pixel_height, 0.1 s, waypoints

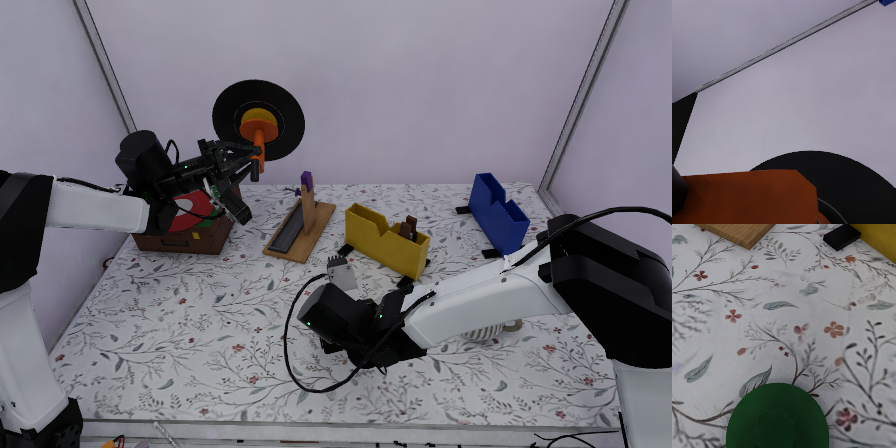R -3 591 423, -18 65 74, 97 -1 25, 57. L -156 356 614, 93 -13 34, -5 88 46, 20. Camera 654, -1 65 76, 100 2 0

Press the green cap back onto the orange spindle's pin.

R336315049499500502499 L256154299500500500480
